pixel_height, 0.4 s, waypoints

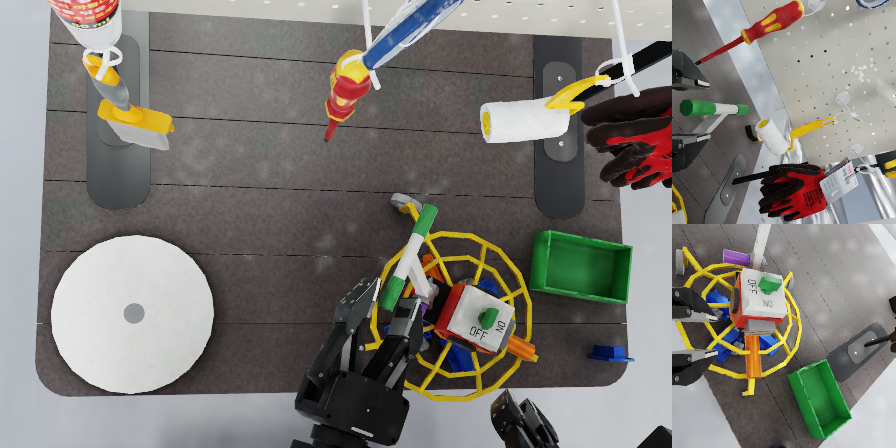R 333 709 -114, -4 79 61, 87 33 -37, 25. L 167 613 4, 38 13 92, 87 30 -40, 39. Camera 856, 19 98 12, 98 -19 0

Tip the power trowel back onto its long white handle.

R581382127505491485512 L400297250521483581501
